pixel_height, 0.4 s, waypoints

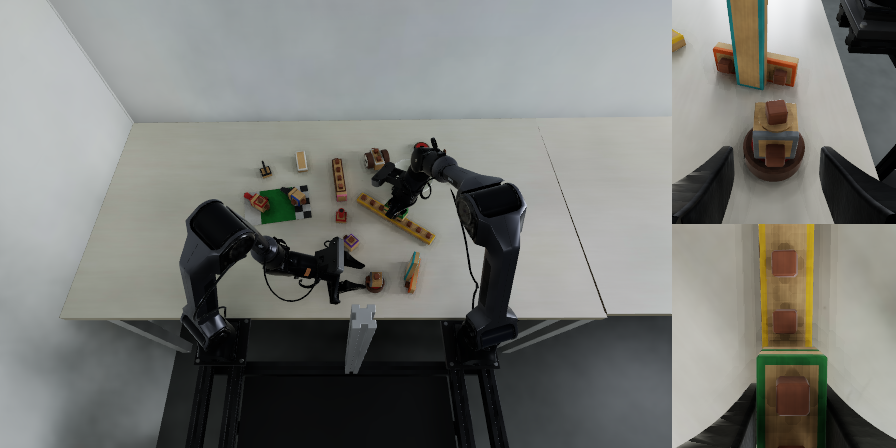R 172 890 535, -18 98 -2, 60 13 79, 31. L 55 869 325, 86 50 -1, -1 0 -100, 51. Camera 934, 0 88 48, 100 0 0

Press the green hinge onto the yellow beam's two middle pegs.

R396211043497499499469 L359276064500500500501
